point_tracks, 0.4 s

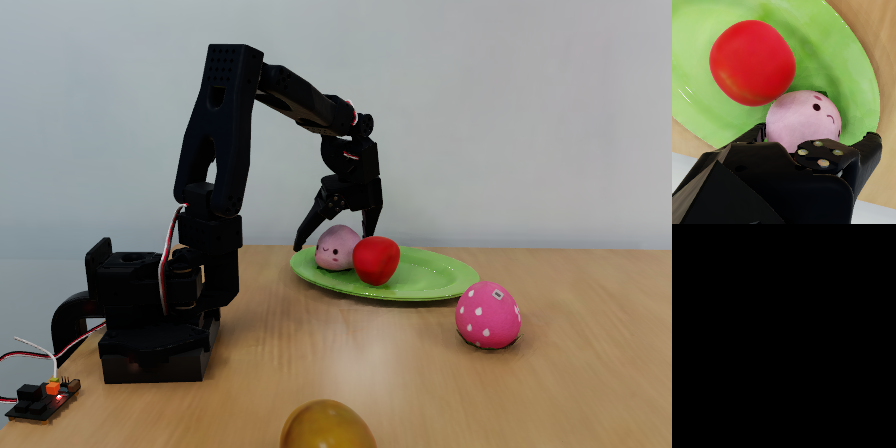R 19 26 674, 12 88 46, -98 19 -10, 74. Camera 257, 0 -96 -30
0: (339.8, 152.5, 0.619)
1: (388.6, 238.0, 0.679)
2: (313.7, 252.7, 0.669)

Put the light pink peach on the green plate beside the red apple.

0: (341.4, 145.4, 0.617)
1: (389.5, 233.0, 0.676)
2: (313.5, 246.8, 0.665)
